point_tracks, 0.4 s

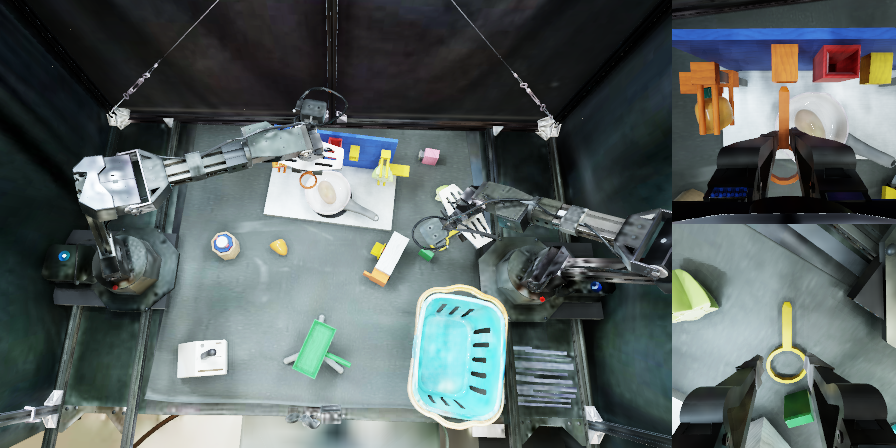R 289 9 1029, -2 29 96, 49 83 -25, 33. L -60 -129 972, 1 5 100, 99 13 -2, 9. Camera 1043, 1 -30 -95
0: (470.6, 211.7, 0.914)
1: (448.5, 218.6, 1.035)
2: (460.7, 236.8, 1.022)
10: (305.5, 156.9, 0.853)
11: (316.1, 168.8, 0.972)
12: (303.7, 167.1, 0.973)

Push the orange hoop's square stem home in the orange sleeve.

0: (470.3, 212.9, 0.917)
1: (448.7, 219.5, 1.038)
2: (461.2, 237.9, 1.025)
10: (304.5, 152.0, 0.843)
11: (314.0, 163.7, 0.962)
12: (305.3, 162.7, 0.963)
